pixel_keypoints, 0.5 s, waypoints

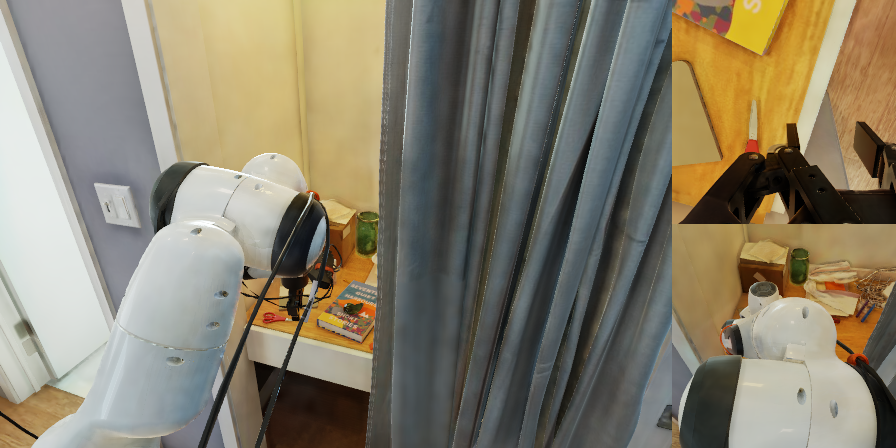R -114 253 1066, -2 83 55, -10 55 -83, 44. Camera 793, -2 -90 -43

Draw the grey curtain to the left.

R454633340480658350483685351
